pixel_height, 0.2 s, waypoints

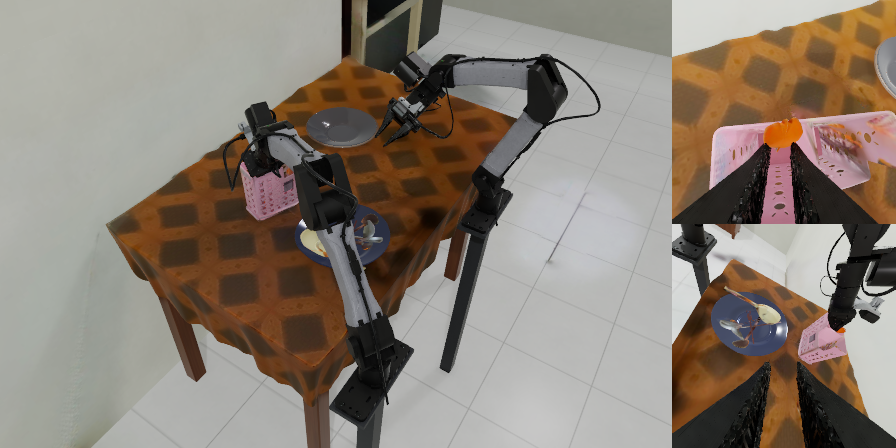R 115 763 1132, -69 51 -52, -72 -48 50, 30. L -203 846 1122, -27 77 57, 86 -7 51, 23. Camera 983, 0 68 73, 100 0 0

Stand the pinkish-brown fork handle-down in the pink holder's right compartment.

R376154193500503470502 L261158177505500503501
